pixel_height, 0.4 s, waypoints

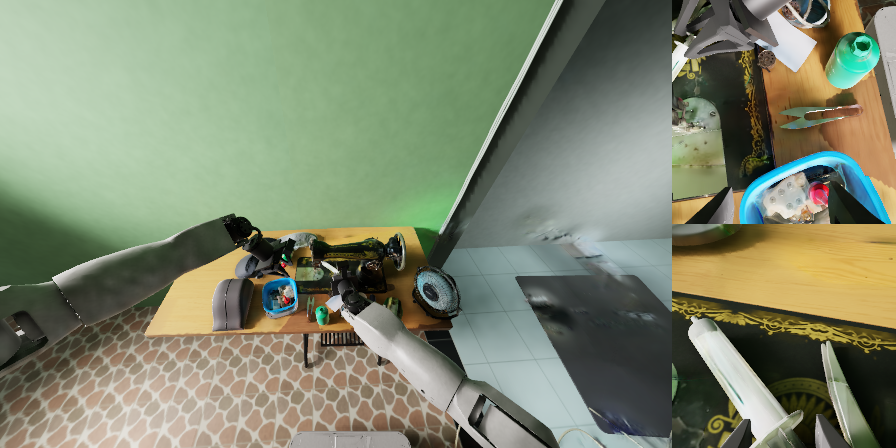R 15 771 488, -24 42 88, 97 0 26, 29. L -158 608 400, 56 82 -8, -13 0 -99, 44. Base. Camera 788, 0 70 71, 100 0 0

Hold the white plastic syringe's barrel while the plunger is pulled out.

R339274035501499500496 L288269181500500500501
